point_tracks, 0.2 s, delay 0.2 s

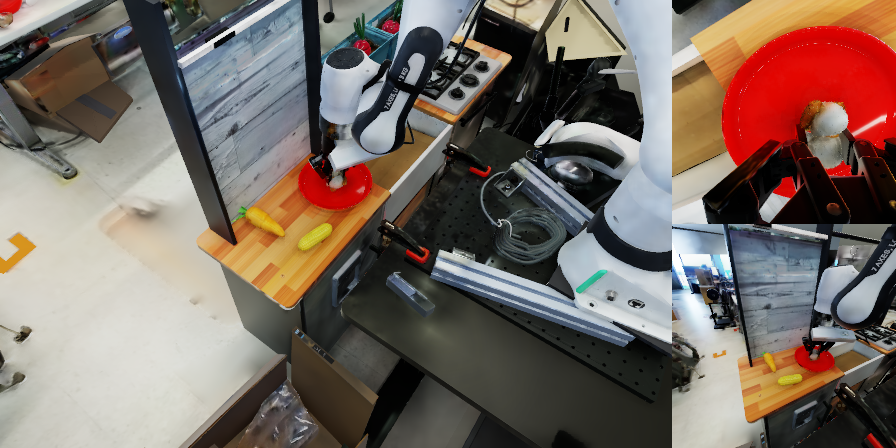R -2 -115 1137, -6 56 83, -89 35 -30, 33. Camera 877, 1 -60 -80
0: (338.4, 142.5, 1.038)
1: (344.7, 173.5, 1.145)
2: (325.6, 180.5, 1.129)

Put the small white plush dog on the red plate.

0: (337.7, 144.9, 1.045)
1: (338.0, 177.9, 1.147)
2: (330.8, 180.6, 1.141)
